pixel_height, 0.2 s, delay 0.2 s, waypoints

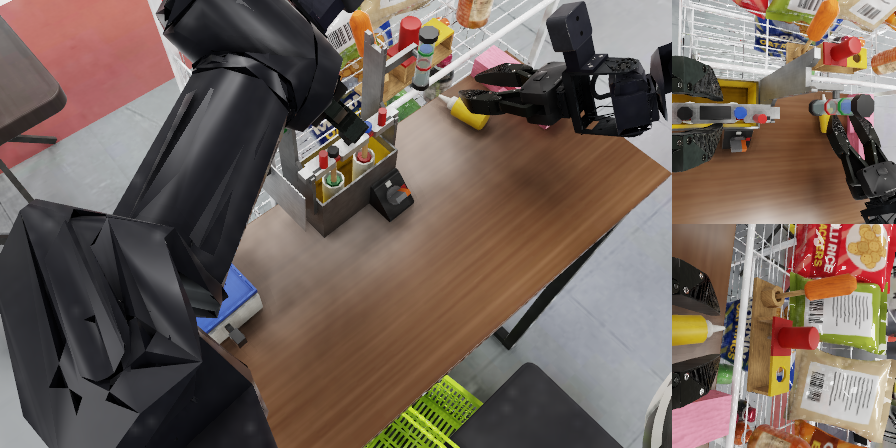R 211 690 640, -62 53 59, 68 -2 73, 43. L 11 572 467, 36 88 31, 66 -1 -75, 25. Camera 774, -1 87 49, 100 1 0

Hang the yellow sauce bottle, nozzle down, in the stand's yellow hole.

R496110069475492473501 L349125202500500500501
